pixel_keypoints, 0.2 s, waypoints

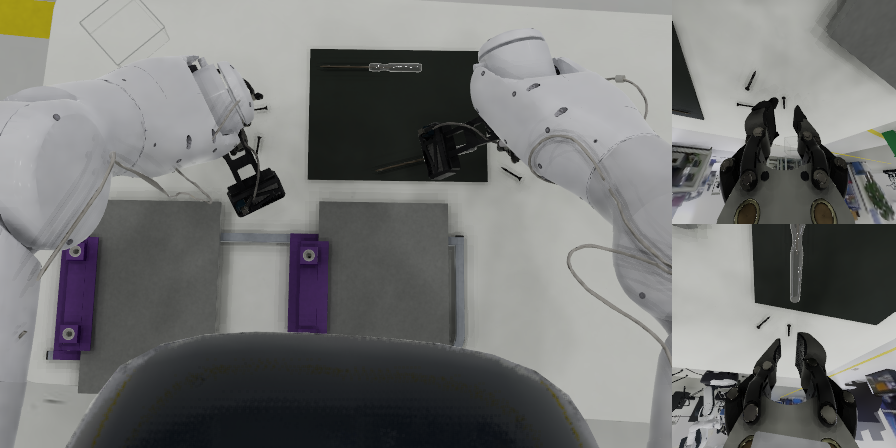R 241 -120 1049, 17 13 98, -23 -96 17, 19. L -167 -119 1056, -8 2 100, -89 45 -8, 20. Camera 1062, 0 -18 -98

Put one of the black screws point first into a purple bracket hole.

R677336500676389500669353500 L378357522374384520396368519
